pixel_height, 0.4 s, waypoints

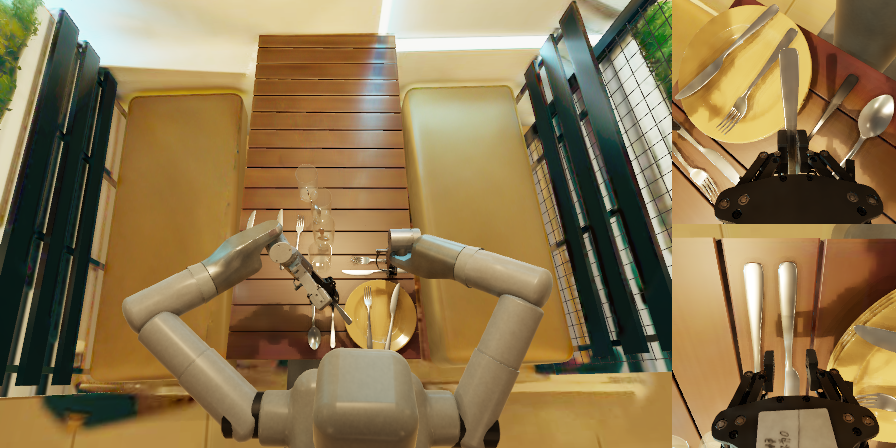R 187 1176 342, 1 100 1, 2 1 -100, 28. L 2 1087 215, 55 73 -40, -76 23 -61, 9. Camera 1231, 1 92 39, 100 -1 0

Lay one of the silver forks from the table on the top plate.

R389267055500500500501 L355311111512544506491
